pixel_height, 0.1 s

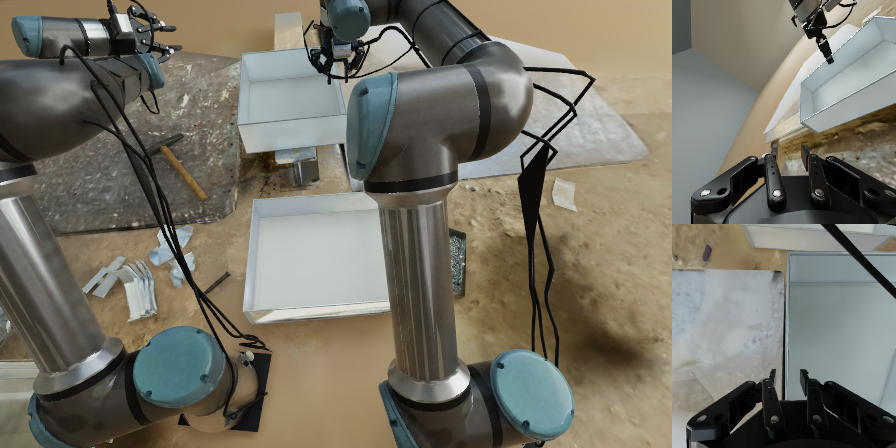R -13 543 878, -2 98 21, -99 0 -12, 42. L -438 442 918, 61 38 70, 20 78 -60, 41. Camera 766, -3 81 58, 100 3 0

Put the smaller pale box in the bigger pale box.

R338080217500500500501 L174039324500500500501
